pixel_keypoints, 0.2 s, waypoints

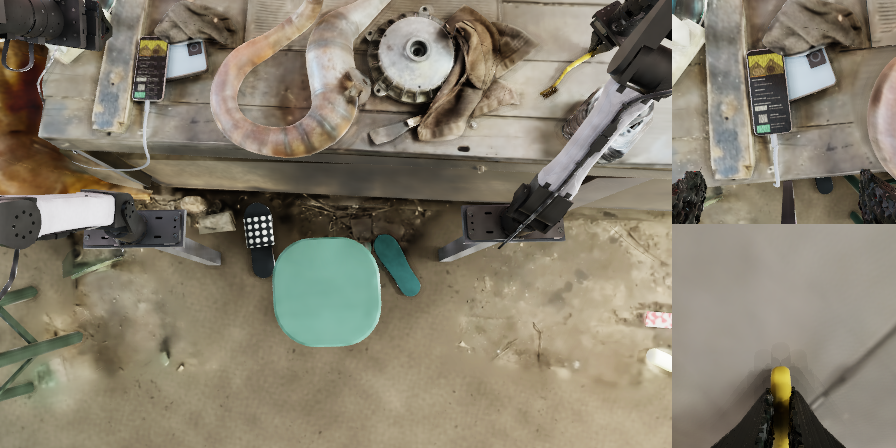R 582 -389 975, -5 22 97, 52 84 -17, 9. L -399 -311 683, 5 -30 95, 99 14 -1, 78. Camera 904, -1 -19 -98

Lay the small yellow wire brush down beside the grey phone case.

R796186495754235495760246497 L193189500278213500220200500
